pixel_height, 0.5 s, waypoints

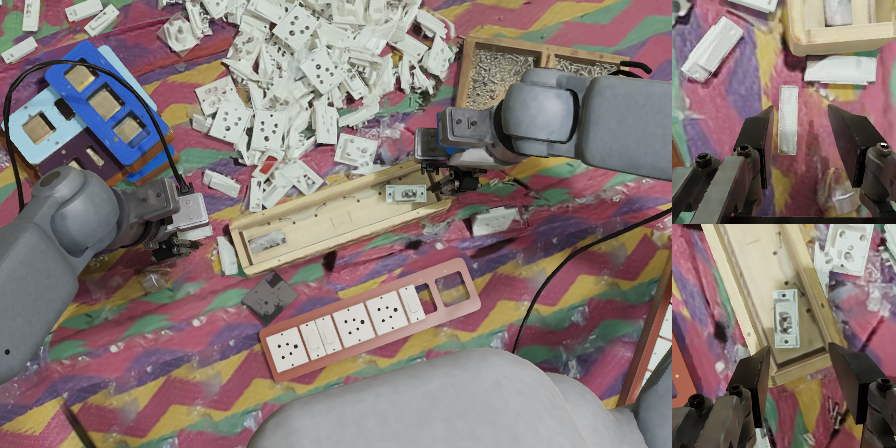R 132 1351 330, -34 94 -1, -2 0 100, 40. L -199 1388 255, 33 94 9, 27 0 -96, 36. Camera 1450, 0 98 19, 100 0 0

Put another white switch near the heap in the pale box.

R449163131500500500522 L185232060500501500501
